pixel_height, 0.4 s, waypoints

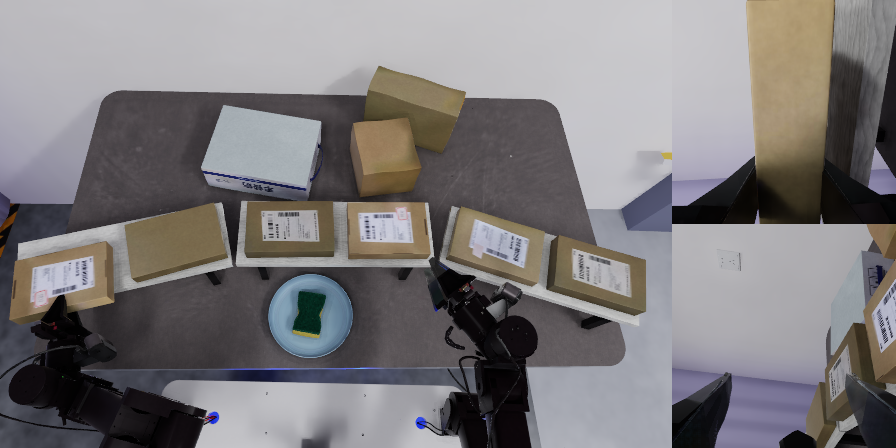R 210 759 265, -59 -1 81, 10 99 8, 73. L -504 879 224, -25 9 96, 4 100 -8, 31. Camera 1041, 4 91 42, 100 -4 0

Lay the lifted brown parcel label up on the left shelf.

R431269282500500500501 L072305140501501502494
